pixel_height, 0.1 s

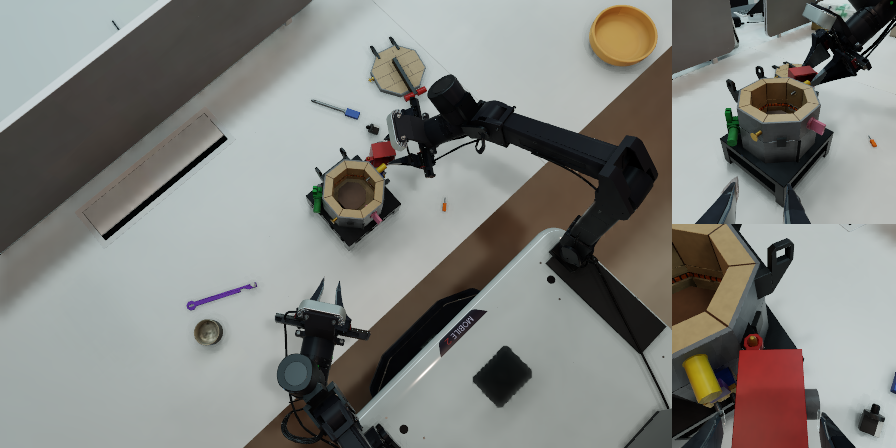R 98 1065 396, -76 64 -12, -16 0 99, 54. L -30 975 96, 19 21 96, 98 1 -19, 27. Camera 1200, -2 98 22, 100 2 0

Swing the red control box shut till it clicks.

R399147148500500501501 L330287225500500500501
